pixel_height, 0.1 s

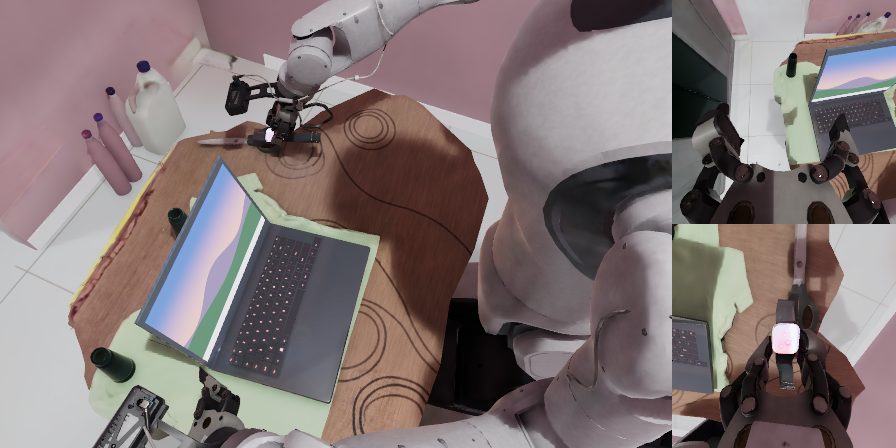R -131 791 694, -36 93 4, 4 -3 100, 36. L -204 626 85, -72 60 35, 42 -2 91, 121. Camera 905, 0 86 51, 100 0 0

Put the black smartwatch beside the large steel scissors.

R259137114498512500488
